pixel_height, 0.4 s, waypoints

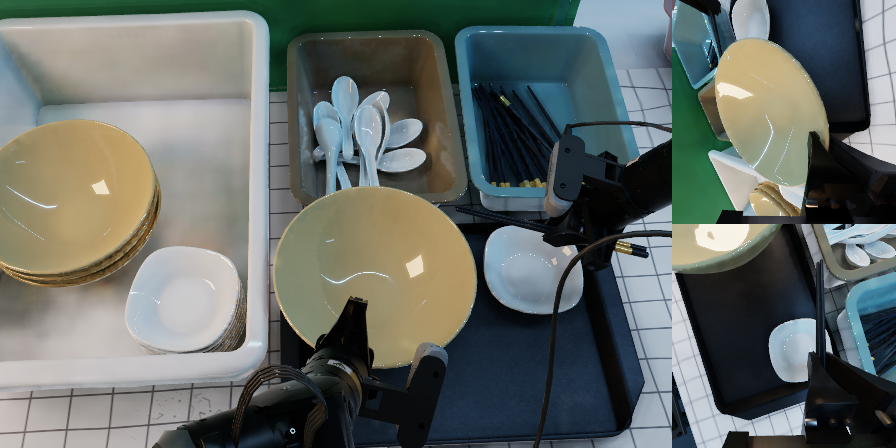R 260 675 381, -40 91 11, 27 1 96, 11. L 12 645 214, 14 85 51, -26 53 -81, 6. Camera 790, 0 87 50, 100 0 0

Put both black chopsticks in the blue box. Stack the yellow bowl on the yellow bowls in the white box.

R561227121501501498489 L354353159502502497494
